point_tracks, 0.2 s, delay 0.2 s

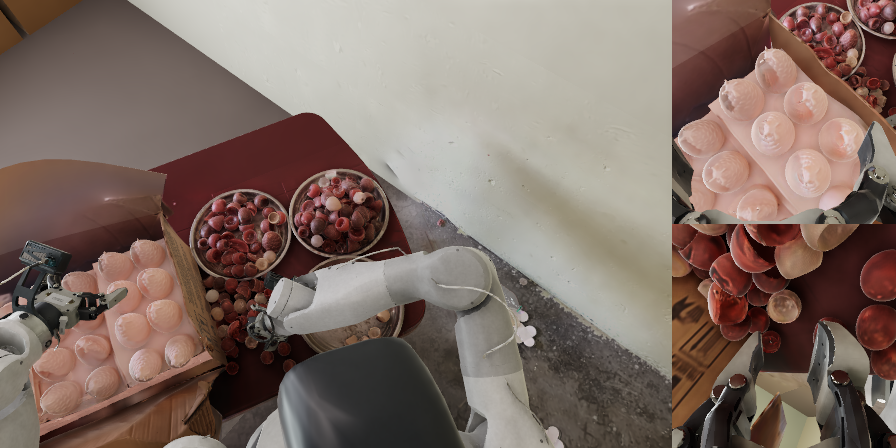R -177 260 1103, -42 42 80, 88 40 25, 35. L -440 99 871, 24 -46 86, 95 28 -12, 126. Camera 1169, -1 -42 -91
0: (276.3, 323.1, 1.006)
1: (248.7, 332.0, 1.096)
2: (270.4, 340.2, 1.110)
10: (45.9, 319.0, 0.769)
11: (131.9, 289.5, 0.863)
12: (60.7, 266.3, 0.880)

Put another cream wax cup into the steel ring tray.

0: (273.9, 324.4, 1.006)
1: (246.5, 333.3, 1.096)
2: (267.7, 341.3, 1.109)
